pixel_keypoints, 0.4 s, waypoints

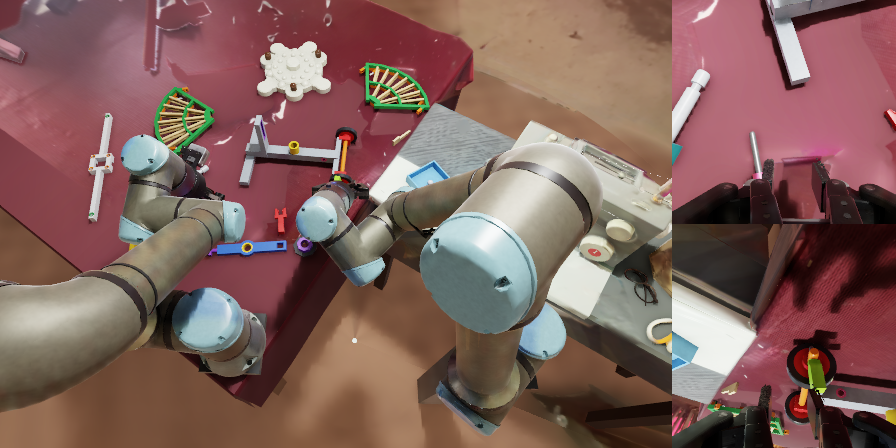R 25 -97 1036, 19 -30 93, -98 -2 19, 32. L -315 -60 1046, 12 21 97, 92 33 -19, 34. Camera 975, -1 -47 -88

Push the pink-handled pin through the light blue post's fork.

R501460500519443501501443499 L340469498373487502350482498
